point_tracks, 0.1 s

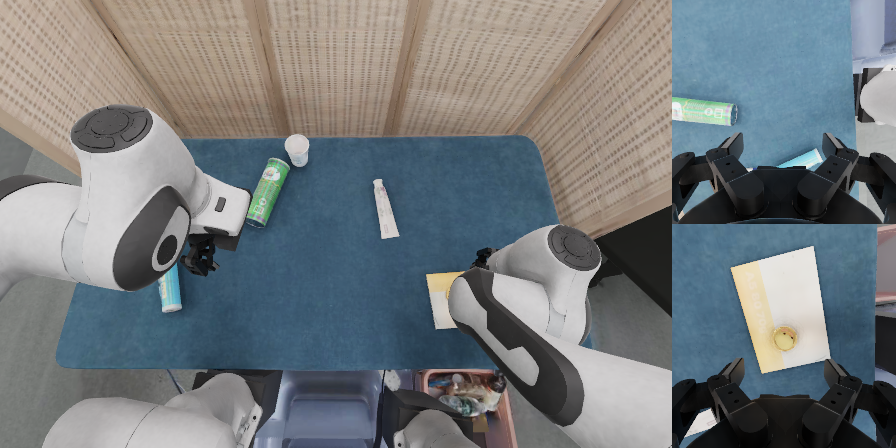R 322 147 732, 0 36 93, -16 92 -35, 85. L -216 35 594, -3 39 92, -18 90 -38, 85. Camera 877, 0 -35 -94
0: (499.6, 277.2, 0.620)
1: (474.7, 265.5, 0.750)
2: (474.4, 310.5, 0.714)
10: (197.1, 216.9, 0.483)
11: (211.8, 269.5, 0.574)
12: (229.8, 217.8, 0.614)

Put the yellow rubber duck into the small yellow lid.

0: (500.5, 276.8, 0.615)
1: (475.3, 265.2, 0.745)
2: (475.1, 310.4, 0.708)
